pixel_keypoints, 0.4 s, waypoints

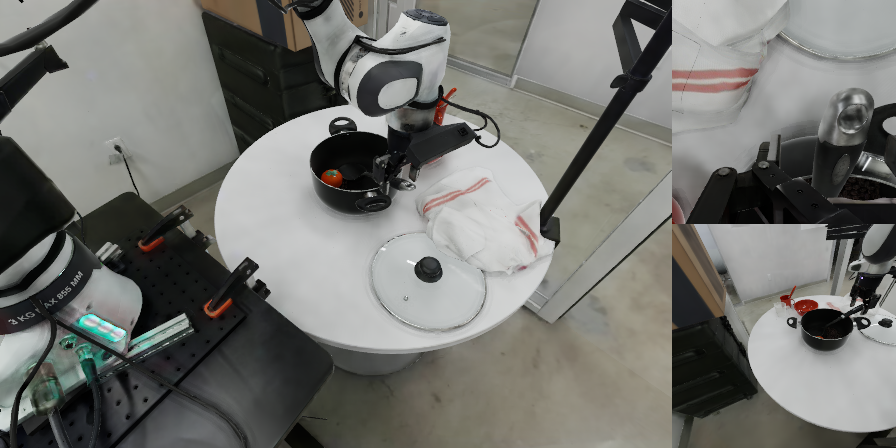R 142 -88 749, 4 65 76, -86 41 -31, 75. Camera 650, -4 -65 -76

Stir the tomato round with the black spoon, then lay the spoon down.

R569376500569437488555447512
